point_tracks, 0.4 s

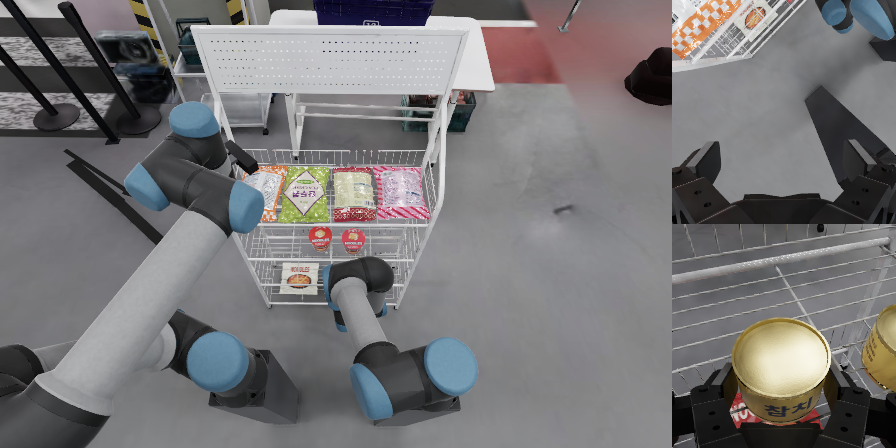R 87 208 1684, 30 -35 89, 93 31 -19, 58. L -254 -28 863, -2 53 85, 72 59 -36, 85. Camera 1033, 0 -53 -85
0: (347.7, 280.8, 1.578)
1: (346.8, 265.6, 1.692)
2: (362.4, 271.1, 1.677)
10: (217.9, 180.8, 0.762)
11: (244.4, 225.4, 0.845)
12: (217.6, 200.1, 0.882)

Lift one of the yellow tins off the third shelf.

0: (347.8, 280.0, 1.550)
1: (350.9, 266.0, 1.660)
2: (358.6, 268.7, 1.653)
10: (217.9, 180.9, 0.762)
11: (244.4, 225.5, 0.845)
12: (217.6, 200.1, 0.882)
